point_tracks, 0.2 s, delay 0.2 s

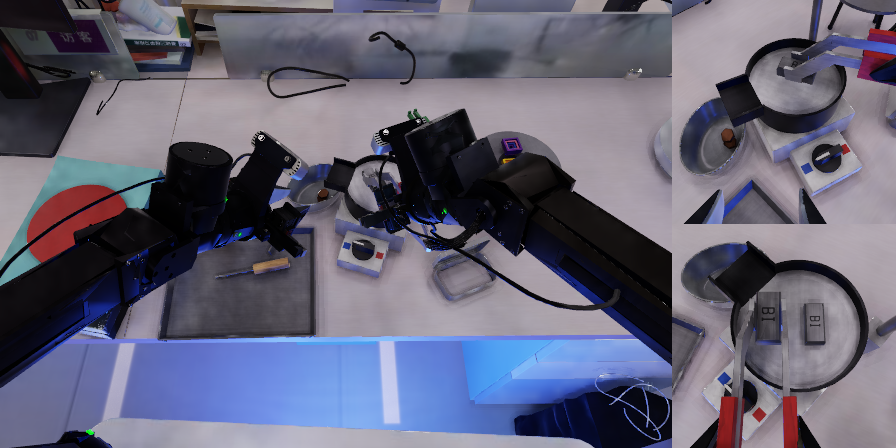R 88 -35 654, -26 -6 96, 91 -36 22, 33. L -59 -30 636, 57 -21 79, 71 60 -36, 37. Camera 722, 0 -51 -86
0: (438.8, 199.9, 0.538)
1: (382.0, 205.8, 0.648)
2: (414.8, 193.0, 0.660)
10: (226.4, 220.0, 0.541)
11: (307.3, 214.4, 0.626)
12: (279.2, 190.3, 0.646)

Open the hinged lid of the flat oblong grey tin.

0: (430.4, 208.3, 0.565)
1: (383.5, 209.5, 0.677)
2: (404.3, 201.5, 0.684)
10: (226.6, 220.0, 0.541)
11: (307.3, 214.4, 0.626)
12: (279.4, 190.5, 0.646)
